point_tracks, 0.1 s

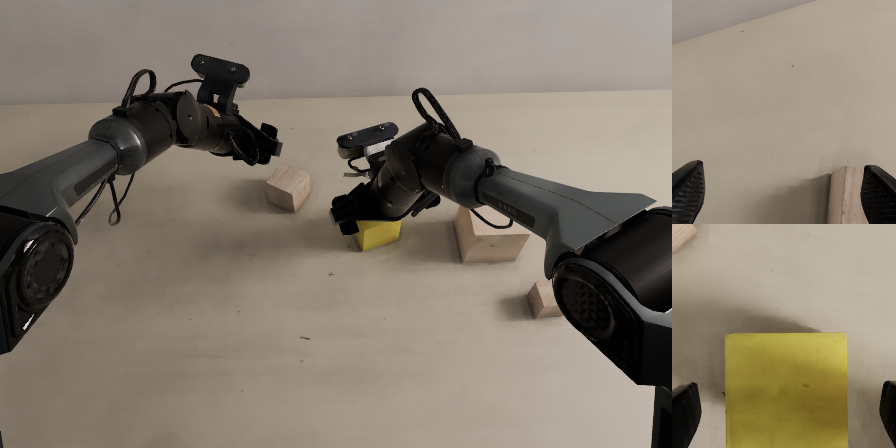R 62 -18 765, -13 26 96, 93 -30 21, 99. L -136 -132 783, 24 -7 97, 93 30 -21, 85. Camera 684, 0 -56 -83
0: (397.6, 185.1, 0.650)
1: (340.3, 224.0, 0.753)
2: (414.2, 200.0, 0.777)
10: (207.4, 127.9, 0.666)
11: (277.1, 145.9, 0.772)
12: (214.7, 127.5, 0.793)

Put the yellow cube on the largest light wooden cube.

0: (393.2, 193.2, 0.675)
1: (337.9, 229.7, 0.777)
2: (410.1, 206.2, 0.802)
10: (207.4, 127.8, 0.666)
11: (277.2, 145.9, 0.772)
12: (214.5, 127.2, 0.794)
